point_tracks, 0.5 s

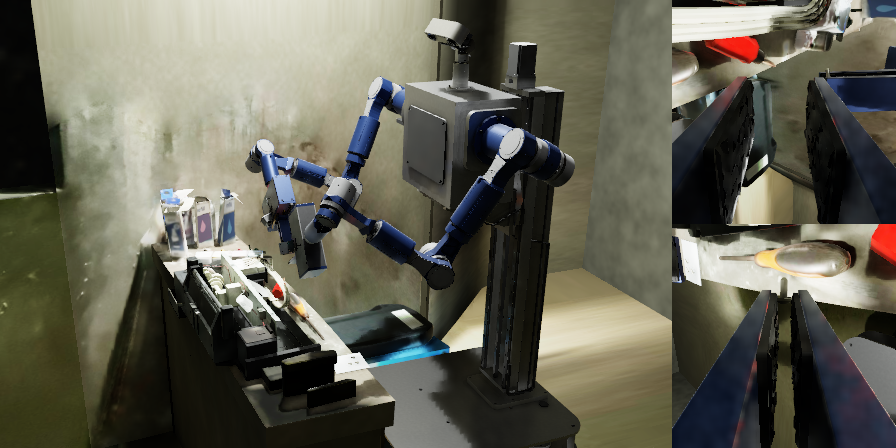R -121 61 1914, 24 88 -41, -27 47 84, 4. L -103 77 1816, -28 29 91, -20 -95 24, 20. Camera 841, 0 -94 -34
0: (278.9, 207.1, 1.963)
1: (289.9, 245.9, 1.904)
2: (287.8, 250.0, 1.924)
10: (305.8, 242.4, 1.707)
11: (292.1, 247.8, 1.821)
12: (295.1, 263.7, 1.812)

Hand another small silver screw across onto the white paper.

0: (287.9, 214.2, 1.939)
1: (300.4, 250.2, 1.869)
2: (299.1, 254.7, 1.885)
10: (304.1, 242.5, 1.732)
11: (291.0, 246.4, 1.847)
12: (293.9, 262.3, 1.838)
